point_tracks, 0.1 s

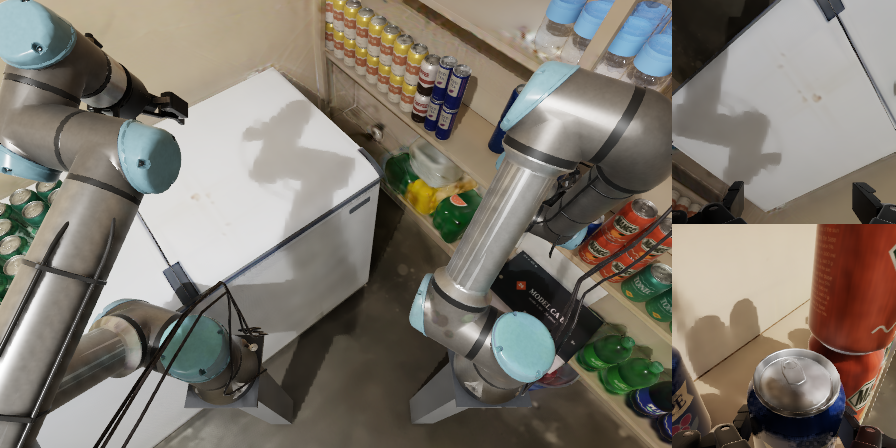R 673 3 1045, 79 52 33, -32 81 -49, 70. L -337 -198 728, 0 3 100, -100 2 0, 87. Camera 977, -2 -52 -85
0: (556.8, 201.3, 1.005)
1: (583.2, 211.9, 1.067)
2: (582.9, 238.7, 1.022)
10: (123.4, 96.6, 0.608)
11: (130.5, 120.3, 0.728)
12: (187.0, 119.3, 0.728)

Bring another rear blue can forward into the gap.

0: (556.8, 201.3, 1.005)
1: (583.2, 211.0, 1.068)
2: (582.9, 239.7, 1.021)
